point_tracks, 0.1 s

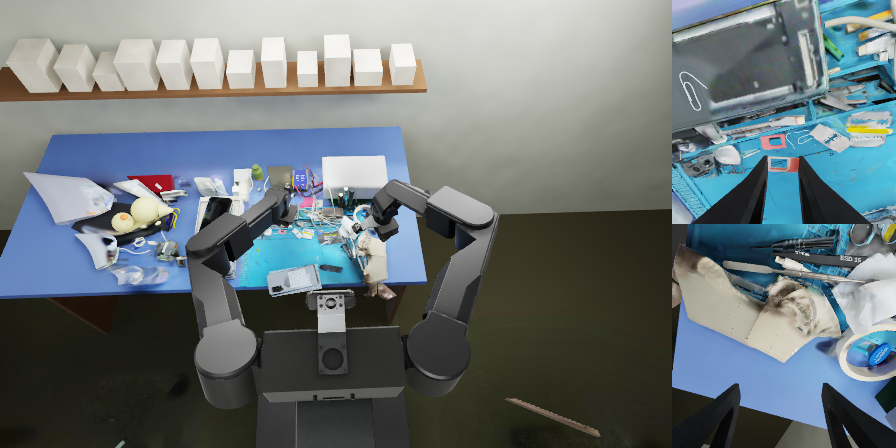R 146 27 1363, -1 52 85, -43 -77 47, 61. L -184 1 1445, 1 49 87, 97 21 -12, 23. Camera 1287, 1 -52 -85
0: (383.8, 212.5, 1.260)
1: (385.8, 241.8, 1.344)
2: (374.1, 222.8, 1.382)
10: (279.4, 206.3, 1.341)
11: (289.6, 225.5, 1.443)
12: (278.0, 223.0, 1.448)

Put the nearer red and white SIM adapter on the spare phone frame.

0: (383.8, 212.5, 1.260)
1: (385.8, 241.9, 1.344)
2: (374.1, 222.8, 1.382)
10: (277.7, 197.1, 1.350)
11: (286.5, 216.1, 1.454)
12: (276.5, 213.5, 1.458)
